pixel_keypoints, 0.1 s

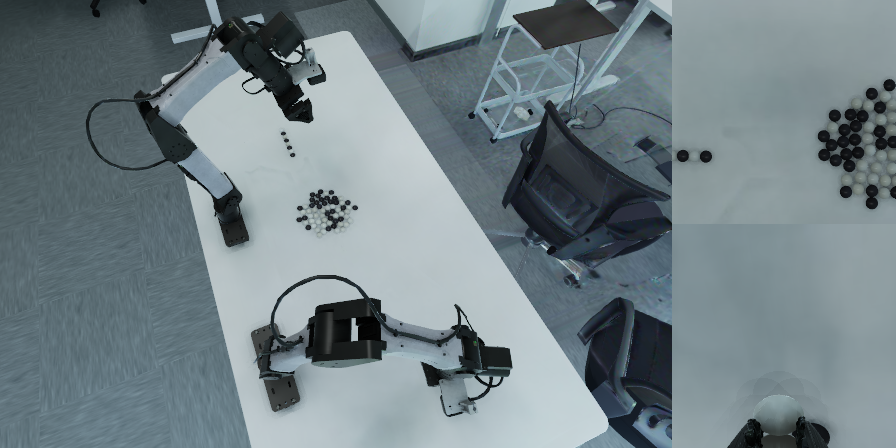R 248 354 896, 6 49 87, -98 21 -5, 15. L -85 -299 946, 42 27 87, 38 82 -44, 94. Camera 994, 0 -49 -87

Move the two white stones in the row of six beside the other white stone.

R614703479612714480601718482 L440281500474348500459302500
